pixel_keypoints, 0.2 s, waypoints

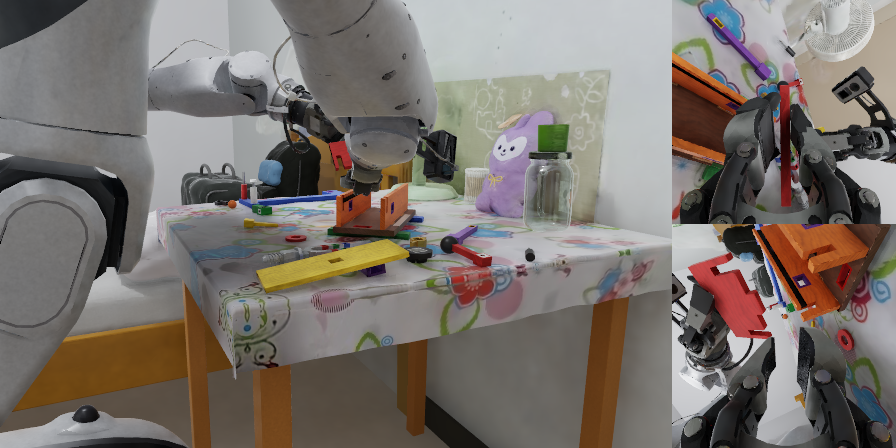R 38 -76 816, -7 18 98, -11 98 -19, 18. L 53 -146 910, 85 46 -28, 2 -55 -84, 8. Camera 207, 0 -98 -20

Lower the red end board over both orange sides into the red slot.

R565399488544417489538455485 L480320471534373478535380474
